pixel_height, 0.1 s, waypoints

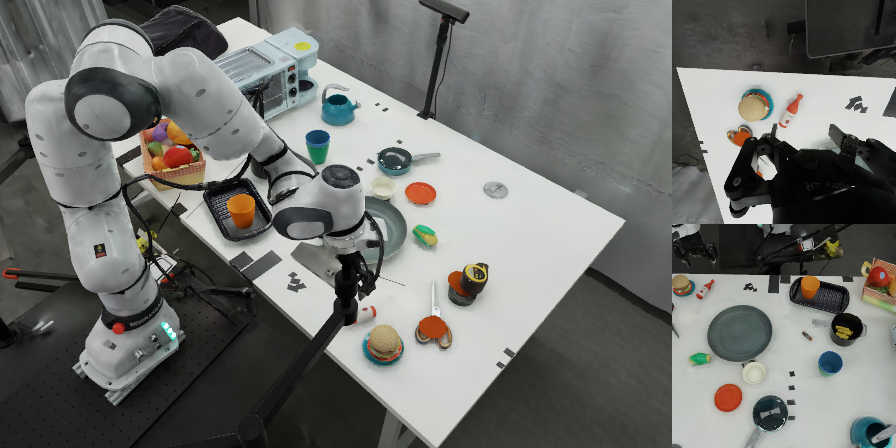R 25 976 699, 5 100 -1, -74 4 67, 88. Camera 1110, 0 74 68, 100 0 0

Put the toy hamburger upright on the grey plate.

R363301123500500503499
